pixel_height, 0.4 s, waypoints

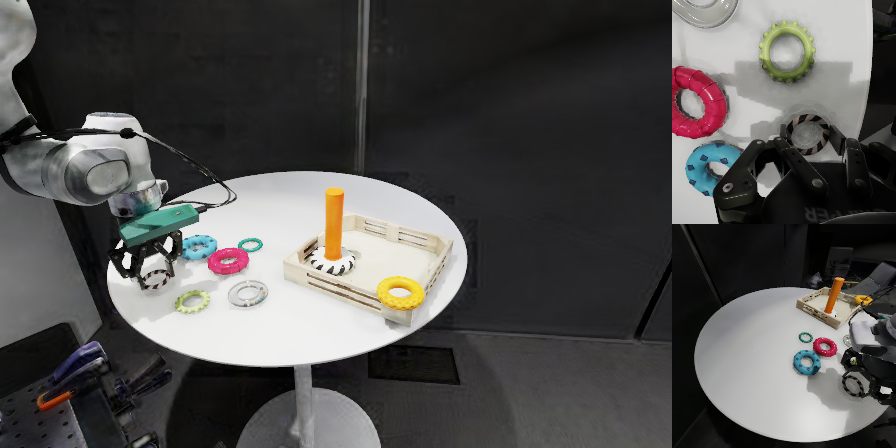R -380 492 647, 0 100 -1, -70 0 -71, 60. Camera 520, 0 48 88, 100 0 0

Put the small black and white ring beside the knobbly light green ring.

R163281014501501500460
